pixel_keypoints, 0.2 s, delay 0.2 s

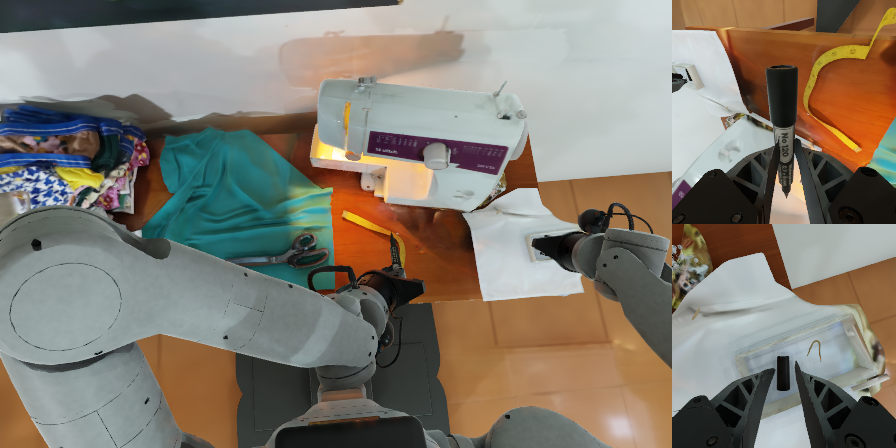R 450 43 861, 6 -6 100, 97 22 -5, 25. L 110 85 748, 42 -26 87, -87 16 46, 16. Camera 929, 0 -24 -97

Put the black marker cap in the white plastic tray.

R751538470707523475732531474 L538610500555570495565569505
